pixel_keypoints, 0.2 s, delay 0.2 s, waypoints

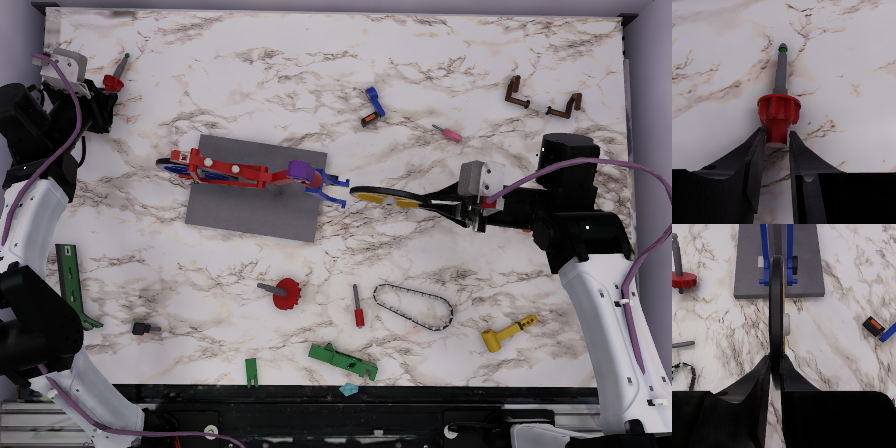R 138 -35 687, -93 -14 33, 17 -98 6, 10. L -425 -242 840, 20 -82 54, 97 24 0, 16. Camera 853, 1 -8 -100

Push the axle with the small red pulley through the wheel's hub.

R674482501590476501591456500 L239374499277306497267302498
